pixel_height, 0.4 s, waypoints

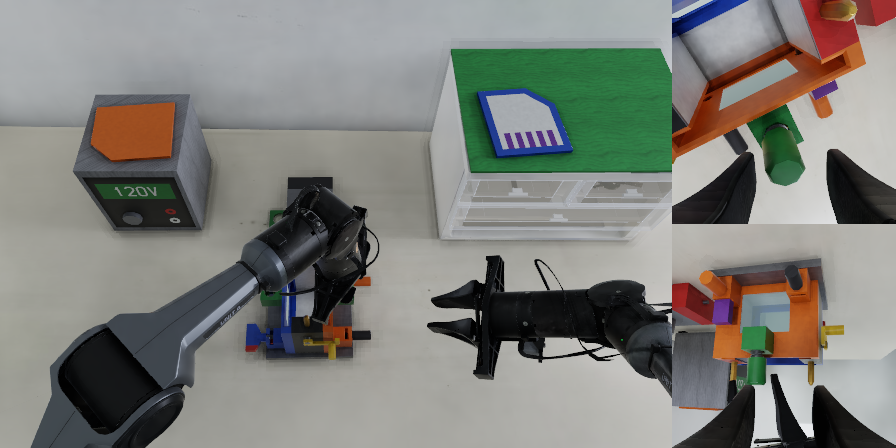R 146 704 268, -80 56 20, -23 1 -97, 30. L 17 717 330, 13 98 14, 35 -18 92, 38. Camera 865, 0 86 51, 100 0 0

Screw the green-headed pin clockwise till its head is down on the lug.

R441315162500500500499 L344280144499500501495
